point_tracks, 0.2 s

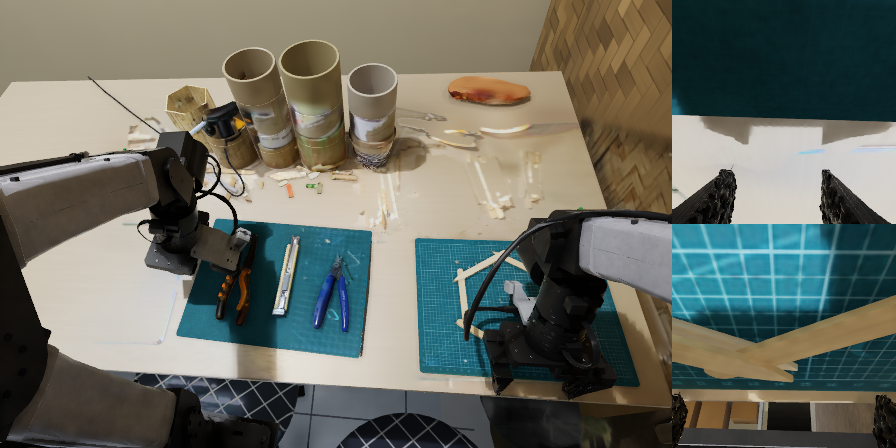R 268 223 495, 3 85 52, 99 3 -10, 91. L -261 59 613, -30 46 84, -10 86 -50, 43. Camera 572, -8 -50 -86
0: (557.3, 325.0, 0.432)
1: (489.9, 384.2, 0.500)
2: (575.3, 390.3, 0.489)
10: (176.9, 227.0, 0.512)
11: (175.7, 276.3, 0.597)
12: (187.6, 242.3, 0.629)

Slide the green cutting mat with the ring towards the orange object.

0: (551.2, 303.7, 0.452)
1: (485.2, 356.7, 0.530)
2: (565.8, 359.8, 0.520)
10: (176.9, 227.0, 0.512)
11: (175.8, 276.2, 0.597)
12: (187.5, 242.4, 0.628)
